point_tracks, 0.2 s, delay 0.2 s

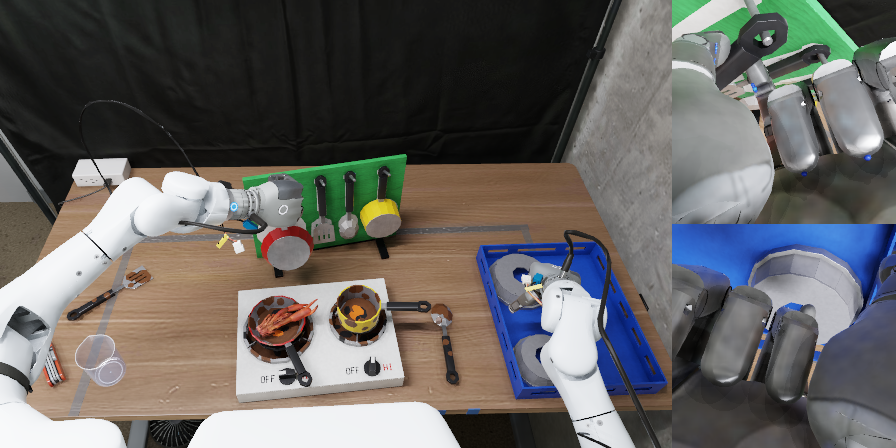R 401 163 1077, -1 66 75, -66 56 -50, 57, tips -69 -129 234, -66 -198 235, -30 -144 134, -9 -147 130, 10 -154 122. L -120 -46 1066, -14 -34 93, 99 -13 10, 14, tips -57 157 221, -58 181 223, -30 153 127, -9 155 124, 10 161 115. Camera 1013, 0 -66 -75
0: (541.8, 266.9, 0.986)
1: (532.5, 289.0, 1.096)
2: (515.4, 312.0, 1.058)
3: (-0.069, -0.129, 0.234)
4: (-0.066, -0.198, 0.235)
5: (-0.030, -0.144, 0.134)
6: (-0.009, -0.147, 0.130)
7: (0.010, -0.154, 0.122)
10: (281.4, 221.2, 0.954)
11: (287.5, 201.2, 1.068)
12: (271.1, 203.2, 1.064)
13: (-0.057, 0.157, 0.221)
14: (-0.058, 0.181, 0.223)
15: (-0.030, 0.153, 0.127)
16: (-0.009, 0.155, 0.124)
17: (0.010, 0.161, 0.115)

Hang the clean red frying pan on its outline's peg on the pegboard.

0: (541.8, 267.0, 0.986)
1: (532.8, 288.7, 1.096)
2: (515.1, 312.4, 1.057)
10: (280.9, 220.2, 0.962)
11: (283.6, 200.7, 1.075)
12: (274.2, 201.9, 1.073)
14: (-0.058, 0.182, 0.223)
